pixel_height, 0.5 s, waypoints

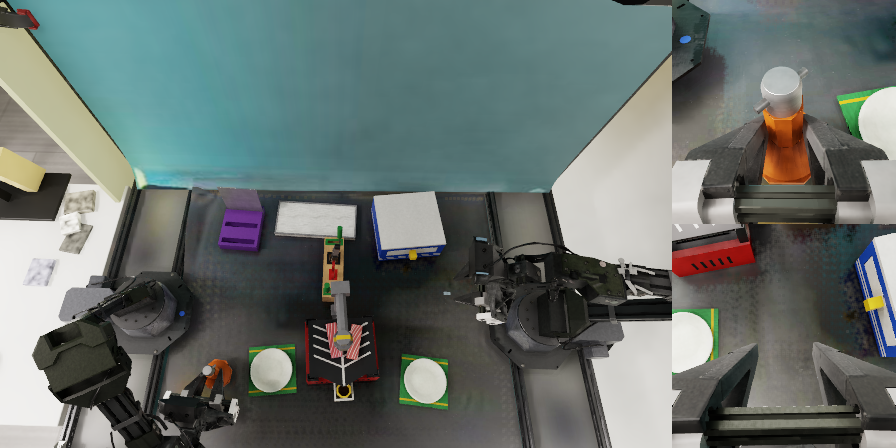R 262 821 254, -57 82 7, 13 1 99, 39. L -268 967 99, 10 42 90, 99 0 -11, 23. Camera 1034, 1 90 44, 100 -1 0

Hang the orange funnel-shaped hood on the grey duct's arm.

R458288214500500500501 L217378080492503498477
